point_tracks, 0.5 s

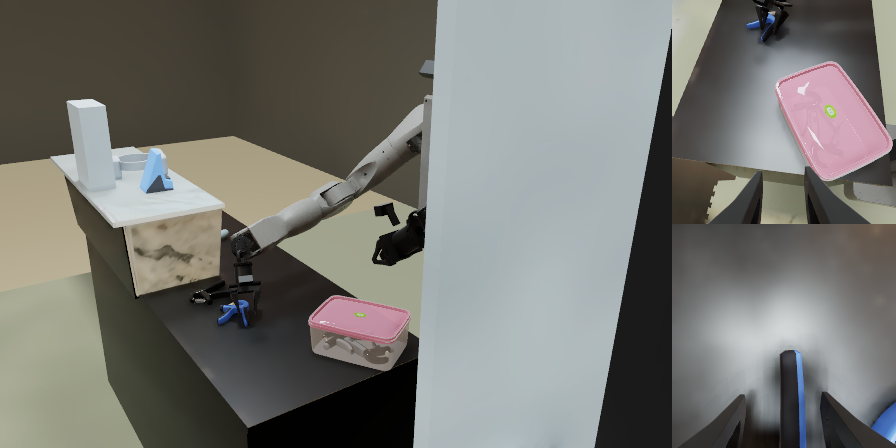R -280 278 1871, 13 97 -20, -98 9 -20, 47. L 105 81 1416, -51 41 76, 75 -23 63, 26. Base. Head 0 55. Camera 937, 0 -94 -34
0: (243.6, 274.3, 1.895)
1: (258.1, 310.5, 1.878)
2: (236.7, 313.0, 1.864)
10: (410.1, 238.0, 1.325)
11: (386.4, 255.2, 1.430)
12: (373.0, 260.2, 1.401)
base: (0.000, 0.000, 0.000)
head: (0.000, 0.960)

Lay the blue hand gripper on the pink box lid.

0: (242.8, 277.0, 1.904)
1: (257.2, 313.1, 1.886)
2: (235.5, 315.6, 1.873)
10: (410.0, 238.2, 1.325)
11: (386.3, 255.3, 1.430)
12: (372.9, 260.4, 1.401)
head: (0.000, 0.963)
